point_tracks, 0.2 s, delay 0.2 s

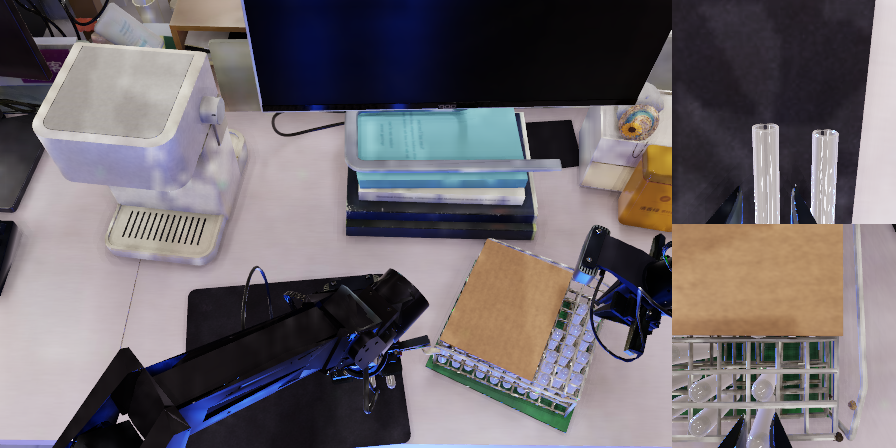R 343 108 836, -37 35 86, 44 -75 49, 10. L 43 188 889, 11 31 94, 98 -19 -6, 22. Camera 866, -4 -54 -84
0: (680.2, 282.7, 0.733)
1: (600.1, 317.5, 0.828)
2: (605.8, 298.3, 0.843)
10: (360.8, 350.5, 0.775)
11: (382.5, 358.8, 0.888)
12: (352.5, 364.1, 0.890)

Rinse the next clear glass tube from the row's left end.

0: (676.6, 285.4, 0.741)
1: (596.4, 323.6, 0.834)
2: (604.7, 296.3, 0.855)
10: (360.3, 351.0, 0.781)
11: (376.3, 360.1, 0.893)
12: (358.8, 363.3, 0.895)
